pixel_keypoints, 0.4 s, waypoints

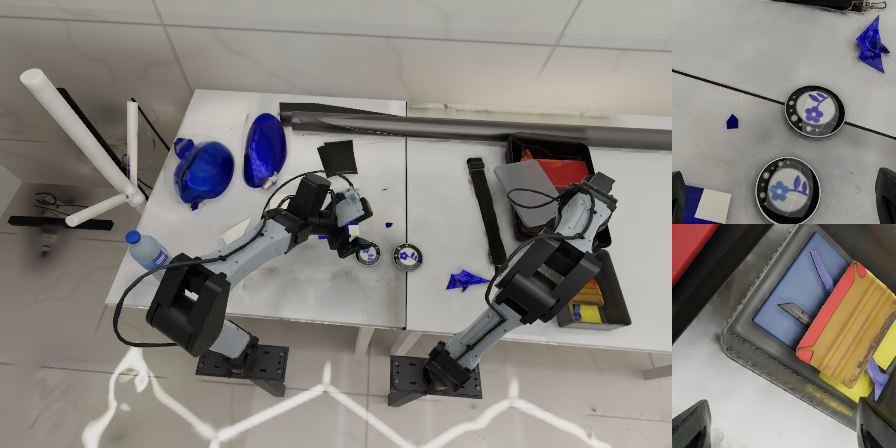R 557 74 906, 35 53 77, 53 57 -63, 74. L 61 9 889, 79 10 61, 27 84 -48, 93. Camera 931, 0 -50 -87

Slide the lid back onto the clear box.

R702494507695515498732532495 L485499500532536500518477500
